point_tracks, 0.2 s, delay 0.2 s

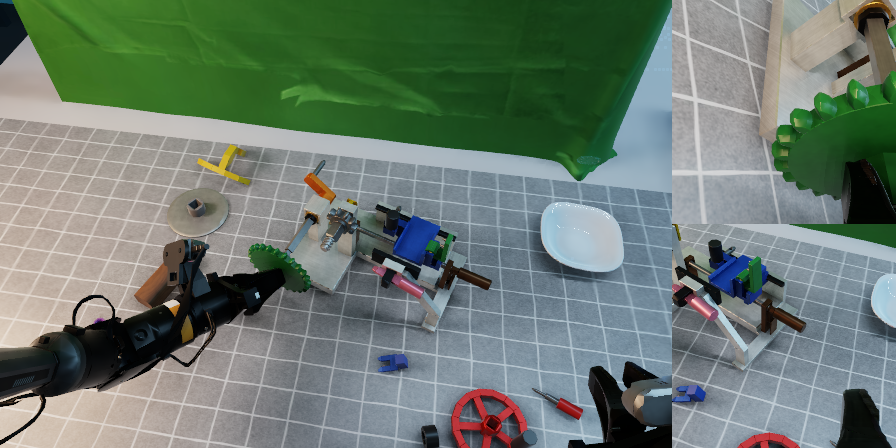R 247 138 420, -2 -40 92, 99 -12 -3, 21. L -93 76 668, 72 -29 64, 62 -15 -77, 20. Camera 661, 0 -58 -82
0: (724.5, 511.9, 0.310)
1: (596.1, 384.2, 0.420)
2: (642.9, 379.0, 0.419)
10: (190.1, 314.2, 0.591)
11: (276.3, 278.2, 0.652)
12: (261.6, 280.1, 0.683)

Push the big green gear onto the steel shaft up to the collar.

0: (724.6, 511.9, 0.310)
1: (596.2, 384.2, 0.420)
2: (642.9, 379.0, 0.419)
10: (192.2, 307.5, 0.592)
11: (275.4, 271.6, 0.657)
12: (268.4, 272.9, 0.673)
